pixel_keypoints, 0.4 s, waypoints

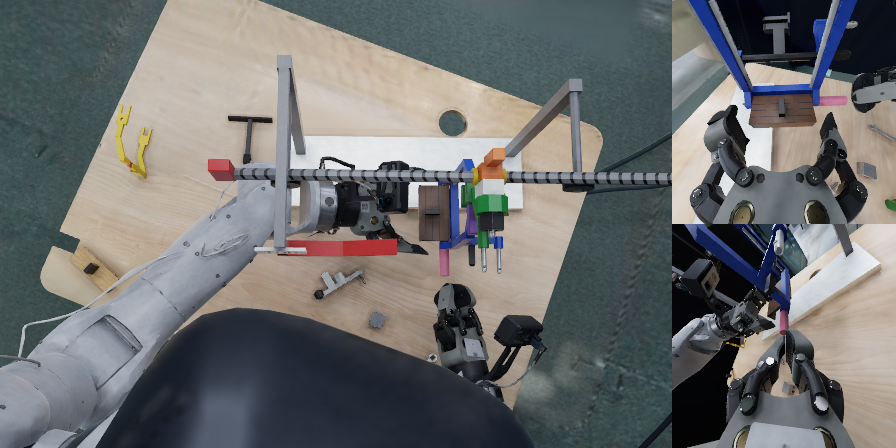R 165 95 973, -17 -92 34, 70 13 70, 0. L 134 -15 990, 96 6 29, -2 99 -14, 104. Camera 1092, 0 -16 -99

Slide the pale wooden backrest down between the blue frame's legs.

R634776456616654492627669501 L459488481538553493531428500
